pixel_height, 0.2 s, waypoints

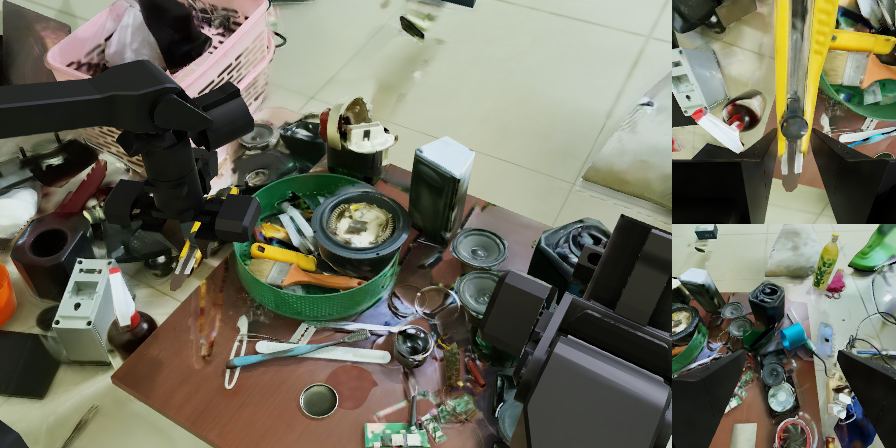R 234 494 341, 40 66 64, 85 0 -53, 85. L -188 663 599, 3 100 0, 98 -3 -22, 25. Camera 769, 0 72 70, 100 0 0

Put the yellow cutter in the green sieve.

R607339275500500500500 L238237098502483489490
